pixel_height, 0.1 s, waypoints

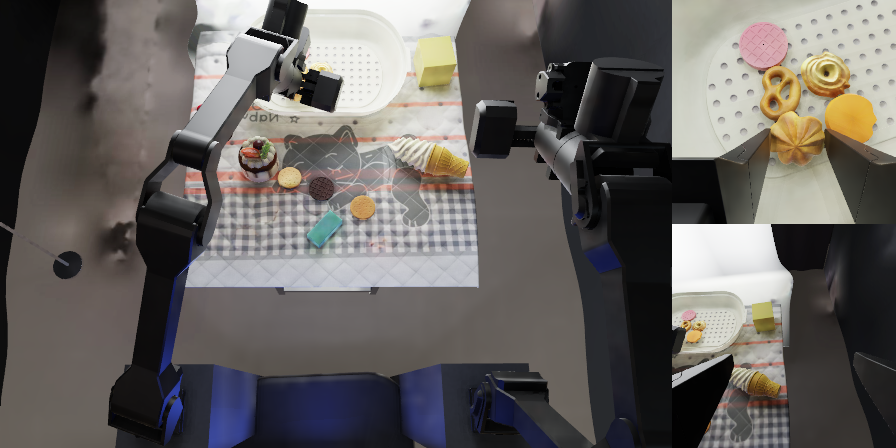R 255 572 332, 2 64 77, 100 0 -2, 86. L -65 825 526, 15 90 42, 95 -1 -32, 37. Camera 862, 1 95 31, 100 -1 0

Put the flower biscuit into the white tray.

R537111290500500500500 L296087036499500500518
